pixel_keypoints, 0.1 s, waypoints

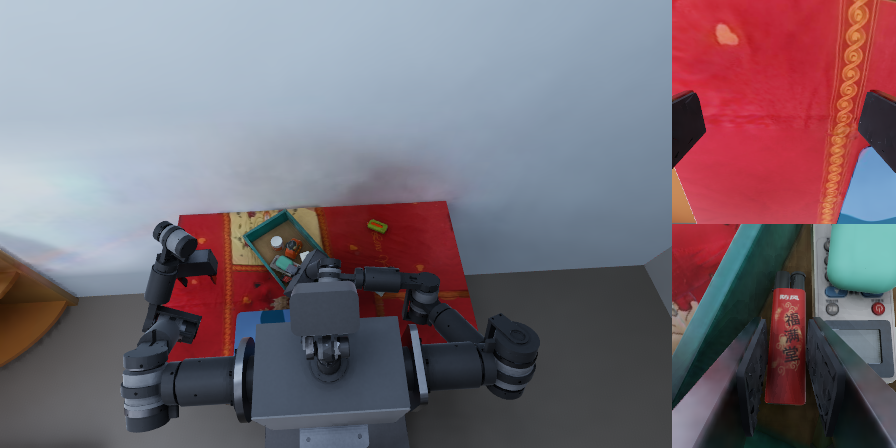R -145 191 1323, -44 28 86, 45 -76 47, 20. L -444 185 1278, 2 55 84, 100 -9 3, 86. Camera 1268, -2 -53 -85

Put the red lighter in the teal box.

R470576503453594501461575506 L353559500
